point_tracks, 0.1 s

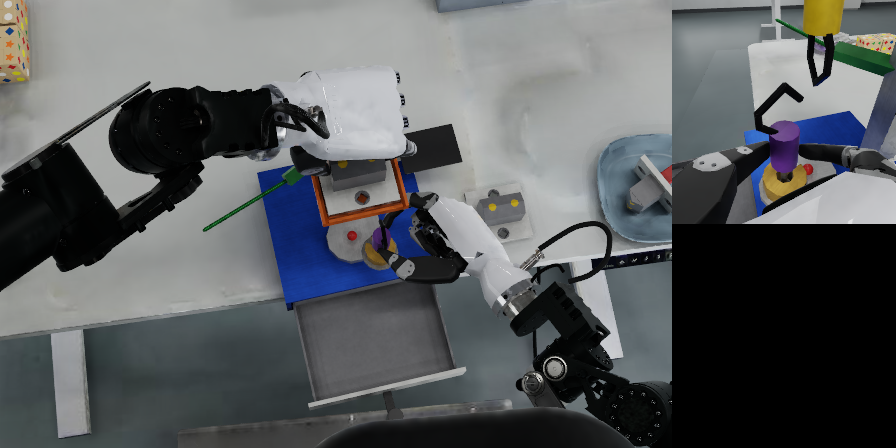R 51 18 1089, -97 3 26, 5 -95 30, 19, tips -15 124 191, -16 171 200, -26 128 150, -48 134 144, -69 139 137. L 20 -59 930, 7 47 88, 97 -23 5, 51, tips 57 120 194, 59 192 202, 60 136 146, 80 139 136, 101 145 128. Camera 1181, 0 -29 -96
0: (489.5, 236.8, 1.058)
1: (381.3, 257.0, 1.083)
2: (382.4, 223.5, 1.095)
3: (-0.015, 0.124, 0.191)
4: (-0.016, 0.171, 0.200)
5: (-0.026, 0.128, 0.150)
6: (-0.048, 0.134, 0.144)
7: (-0.069, 0.139, 0.137)
10: (350.5, 88.5, 0.825)
11: (393.1, 154.3, 0.932)
12: (321.0, 170.9, 0.929)
13: (0.057, 0.120, 0.194)
14: (0.059, 0.192, 0.202)
15: (0.060, 0.136, 0.146)
16: (0.080, 0.139, 0.136)
17: (0.101, 0.145, 0.128)

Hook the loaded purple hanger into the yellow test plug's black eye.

0: (483.3, 234.9, 1.056)
1: (375.3, 246.7, 1.084)
2: (375.8, 229.6, 1.090)
10: (349.4, 94.2, 0.832)
11: (381.2, 162.7, 0.939)
12: (327.1, 174.7, 0.935)
13: (0.057, 0.119, 0.194)
